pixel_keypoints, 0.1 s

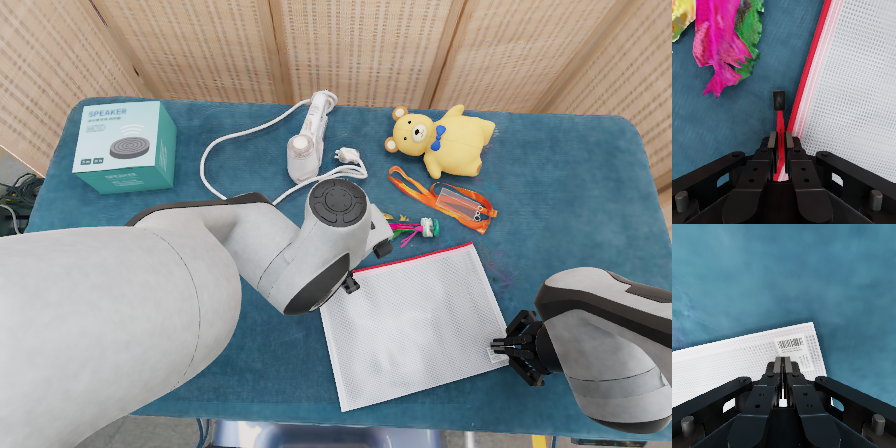R 310 229 695, -36 27 89, -4 95 -31, 1. L 2 94 741, 0 37 93, 49 81 -32, 6. Camera 754, 0 -36 -93

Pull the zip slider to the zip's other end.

R717688521662682515663695517 L502545500504578502499565499
